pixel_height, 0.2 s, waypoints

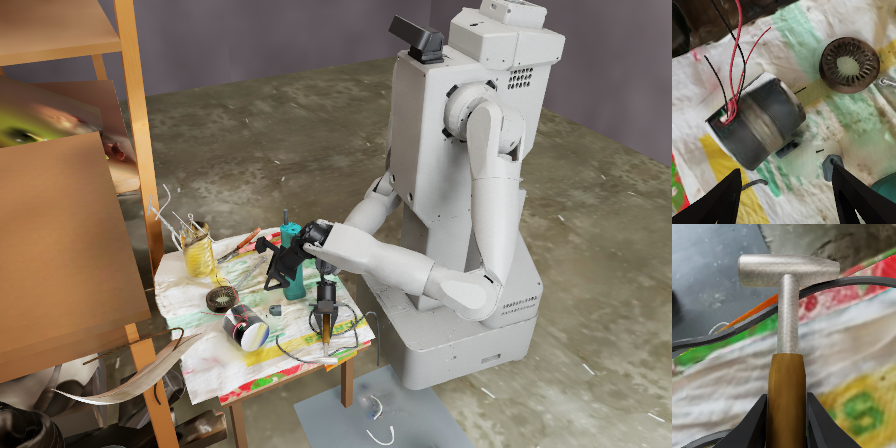R -29 1174 1138, 0 77 -64, -100 0 0, 23. L -189 997 1176, -64 76 4, 6 0 100, 58. Camera 1197, 0 56 83, 100 0 0

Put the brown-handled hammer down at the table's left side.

R326334023500500500519 L269280200500500500499
